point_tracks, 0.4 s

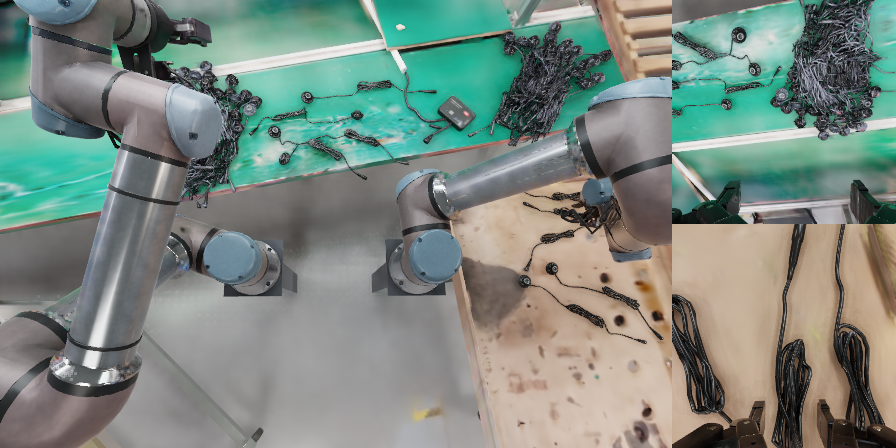R 791 -35 1127, -1 23 97, 20 -95 23, 45. L -291 -340 639, 0 -31 95, -100 2 1, 88. Camera 986, 0 -23 -97
0: (605.3, 202.7, 1.011)
1: (576.7, 222.7, 1.120)
2: (577.5, 203.9, 1.135)
10: (144.9, 25.8, 0.525)
11: (150.5, 41.6, 0.639)
12: (208.1, 40.3, 0.638)

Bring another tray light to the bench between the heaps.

0: (603.2, 203.3, 1.017)
1: (574.9, 223.2, 1.126)
2: (575.7, 204.4, 1.141)
